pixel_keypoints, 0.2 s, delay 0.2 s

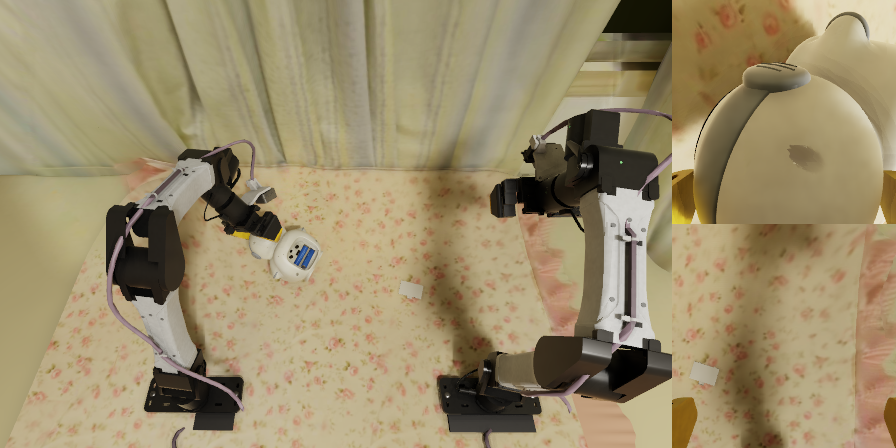R 358 -37 727, -1 12 99, 100 -2 1, 94. L -174 29 923, 52 59 62, 75 3 -66, 87. Camera 877, -1 -57 -82

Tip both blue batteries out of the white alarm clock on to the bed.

R727452500 L392439446431495485415479455
